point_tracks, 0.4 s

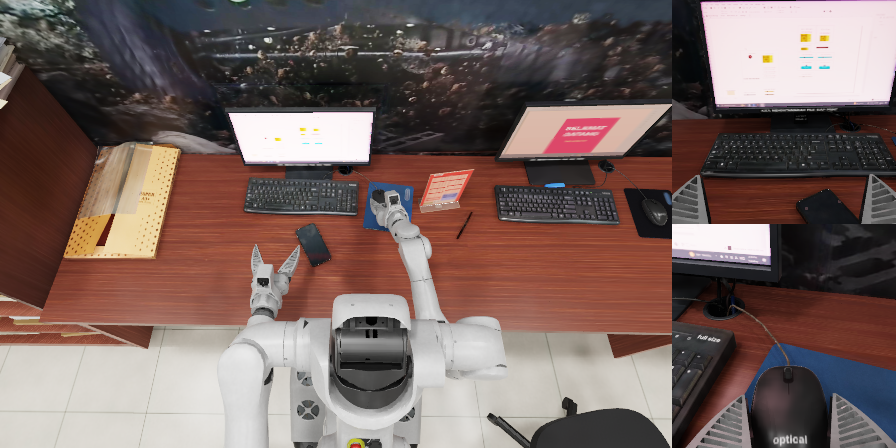R 173 -92 1476, -15 -41 90, 98 -19 7, 63. L -181 77 1190, 3 -66 75, 100 2 -2, 119. Camera 1302, -2 -47 -88
0: (389.6, 212.1, 1.368)
1: (370.6, 202.1, 1.473)
2: (391.6, 198.1, 1.479)
10: (271.2, 278.8, 1.100)
11: (299.8, 249.6, 1.188)
12: (255.0, 248.5, 1.192)

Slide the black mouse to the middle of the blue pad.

0: (396.1, 214.2, 1.367)
1: (377.2, 204.2, 1.472)
2: (397.0, 200.4, 1.478)
